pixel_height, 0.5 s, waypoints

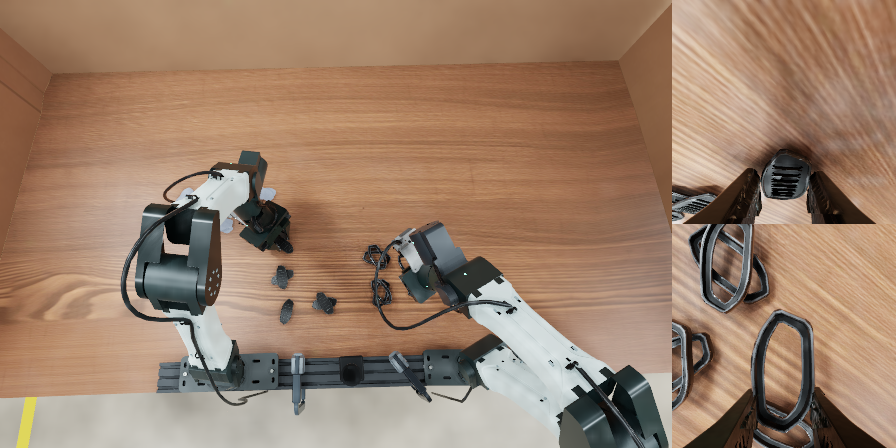R 137 852 177, -20 95 26, 80 0 60, 30. L -161 888 258, 29 93 -23, 58 2 82, 22. Camera 903, -4 95 32, 100 4 0

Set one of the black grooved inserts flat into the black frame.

R364220065505503504494 L281239024503500499496
